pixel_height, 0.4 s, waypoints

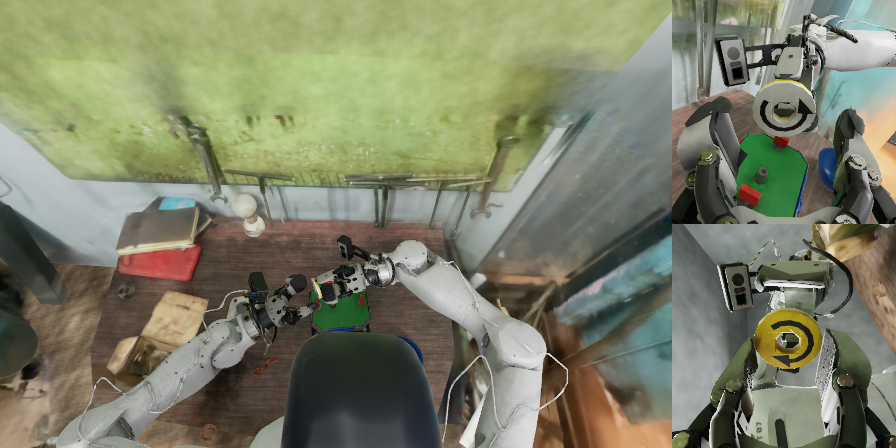R -17 955 345, -97 8 -24, 15 94 -31, 51. L -44 956 333, 85 -20 48, 40 -34 -85, 77. Camera 1211, 2 87 49, 100 -2 0

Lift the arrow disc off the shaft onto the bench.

R320287256500500500460 L313290255500500500499
